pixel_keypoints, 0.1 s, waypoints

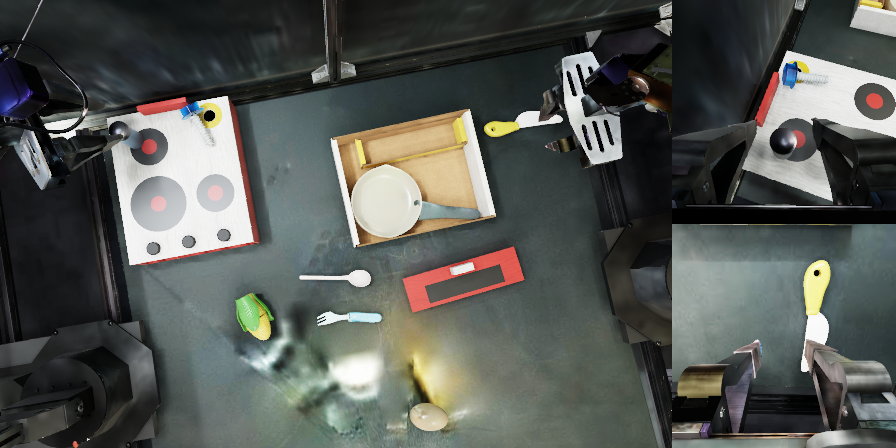R 329 -144 700, -1 7 100, -22 -97 7, 34. L -313 -138 613, 61 -29 74, 49 87 -6, 45. Camera 767, 0 -7 -100

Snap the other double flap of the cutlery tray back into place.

R735304519700372516691318516 L174390502285385503255326502
